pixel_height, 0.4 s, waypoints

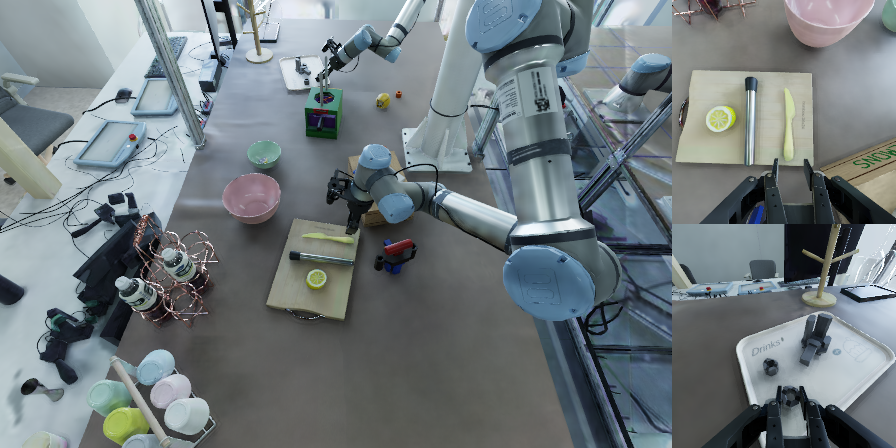R -78 969 1617, -68 71 20, 28 0 96, 29. L 52 893 640, -17 99 3, 16 0 99, 42. Camera 1000, 1 81 59, 100 -1 0

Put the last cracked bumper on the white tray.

R319078025500500500476 L350226107500500500500
